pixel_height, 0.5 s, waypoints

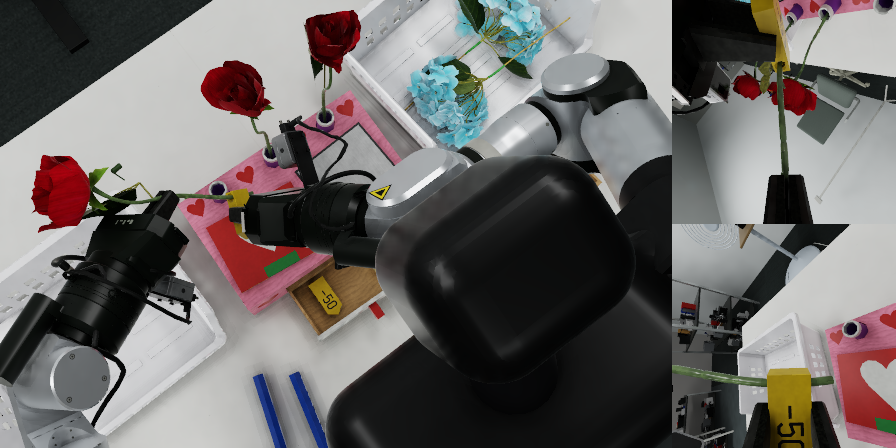R -118 1065 219, -80 56 18, 59 75 30, 28. L -209 973 216, 38 34 86, -79 60 11, 4. Camera 1354, 0 98 19, 100 0 0

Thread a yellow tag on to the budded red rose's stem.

R239217300501499501472 L164203380500500499496
